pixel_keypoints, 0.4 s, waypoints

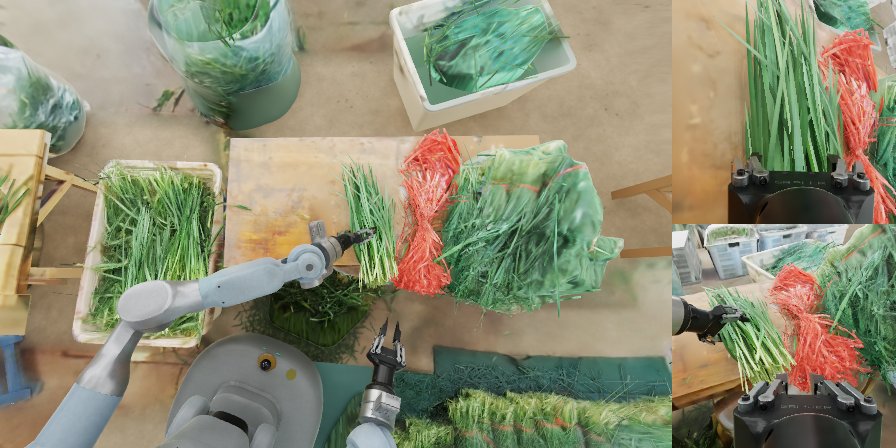R 149 262 806, 28 -63 72, 93 35 -5, 26. L 102 14 982, 60 -28 75, 76 -8 -64, 68. Camera 1495, 0 -16 -99

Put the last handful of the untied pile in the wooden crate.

R548712501549643500563650500 L507524491535506505523507479
